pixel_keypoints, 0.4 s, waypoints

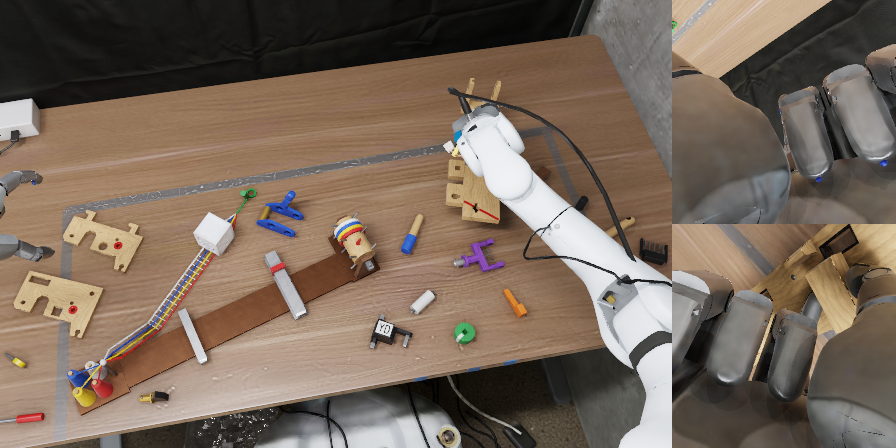R 283 -128 1241, 49 47 74, -11 87 -48, 23, tips -60 -147 231, -58 -178 232, -30 -145 134, -9 -147 130, 10 -154 122. L -442 -4 924, 12 16 98, -25 -95 19, 95, tips -74 115 223, -77 229 222, -30 153 127, -9 155 123, 10 161 115. Camera 1131, 0 -47 -88

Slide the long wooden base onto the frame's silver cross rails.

R607391405625420419630433428 L147472500
